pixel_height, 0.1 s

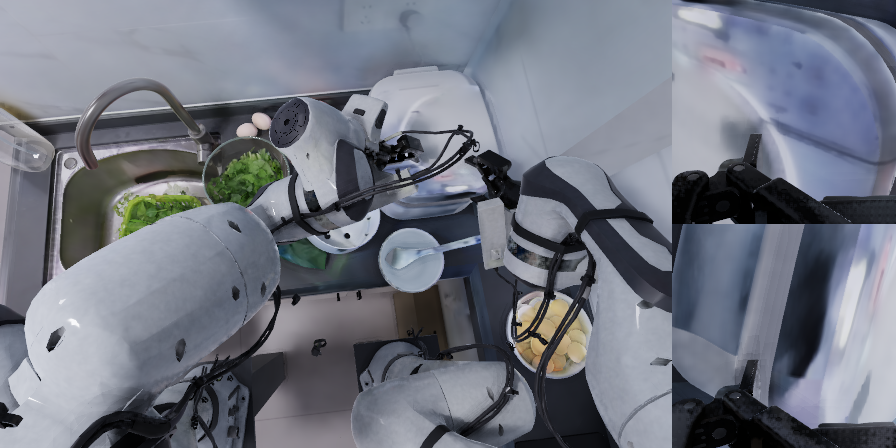R 279 711 273, -35 69 63, -33 -72 61, 88. L 125 705 292, 54 83 16, -79 56 -23, 88. Camera 913, 0 97 24, 100 0 0

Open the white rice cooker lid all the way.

R471176207500500500500 L399167213501500499500
